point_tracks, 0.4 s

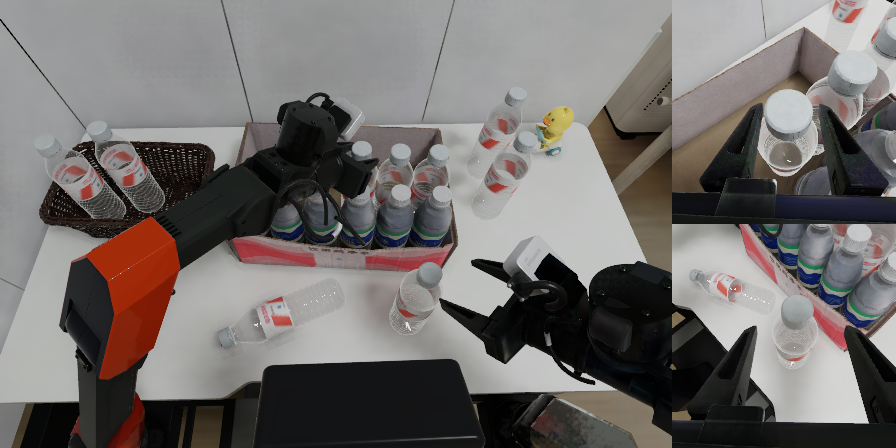R 157 74 482, -62 -28 73, 70 -62 35, 65. L 42 -112 635, 60 -33 73, 74 59 -34, 42. Camera 708, 0 -49 -87
0: (568.8, 332.2, 0.394)
1: (444.0, 309.6, 0.467)
2: (484.9, 262.0, 0.497)
10: (314.6, 171.5, 0.547)
11: (377.3, 164.4, 0.624)
12: (347.8, 144.0, 0.645)

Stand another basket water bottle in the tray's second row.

0: (568.7, 332.2, 0.394)
1: (443.8, 309.7, 0.467)
2: (484.9, 261.8, 0.497)
10: (295.5, 164.7, 0.508)
11: (363.8, 154.3, 0.586)
12: (330.6, 136.1, 0.608)
